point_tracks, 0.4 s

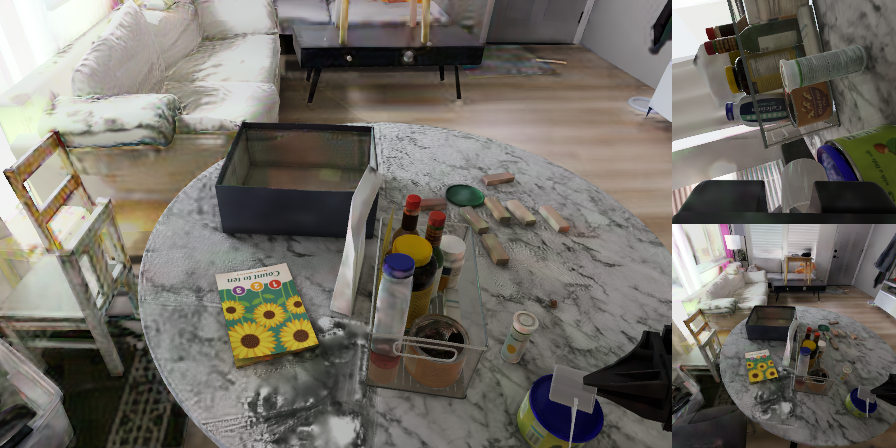R 302 188 525, -91 -10 40, 7 92 39, 5. Camera 585, 3 -78 -62
0: (723.6, 413.4, 0.477)
1: (596.2, 376.9, 0.520)
2: (592.9, 393.4, 0.530)

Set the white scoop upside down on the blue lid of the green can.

0: (723.7, 413.4, 0.477)
1: (599.0, 363.1, 0.512)
2: (590.3, 406.3, 0.538)
